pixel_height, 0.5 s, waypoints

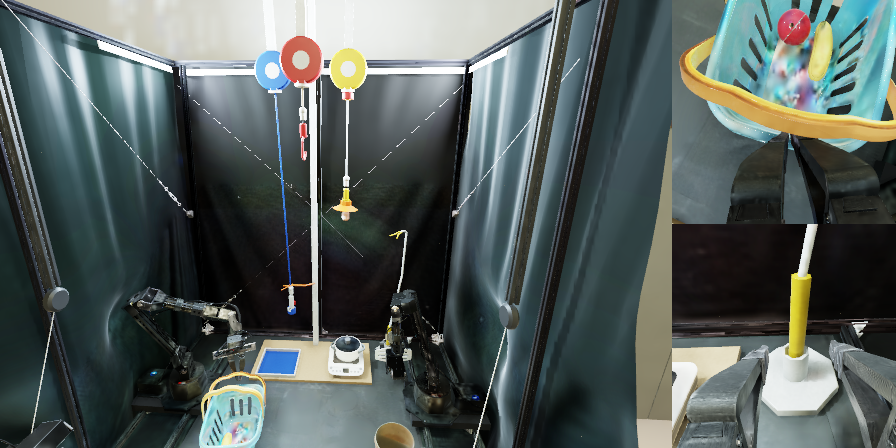R 246 913 1236, 3 8 100, 100 -1 -3, 48. L -345 865 963, 24 78 -58, -92 -2 -40, 0. Camera 1026, 0 28 96, 100 -1 0

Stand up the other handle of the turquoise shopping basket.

R390342113500500500499 L236379200500500498500
